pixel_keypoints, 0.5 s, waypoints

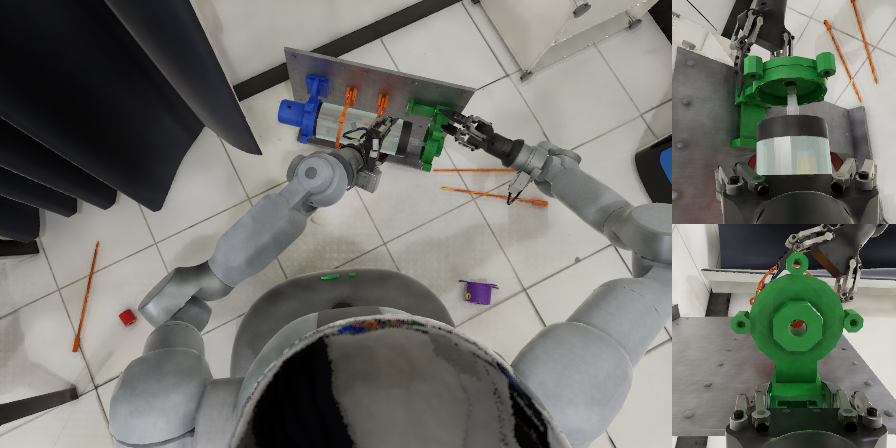R 243 -247 1011, -88 -47 8, 0 -17 -99, 54. L 129 -202 1002, 53 -43 73, -16 80 58, 81. Camera 1268, 0 -18 -98

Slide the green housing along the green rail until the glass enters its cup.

R648375500600345481603336520 L531393500553386489559351512
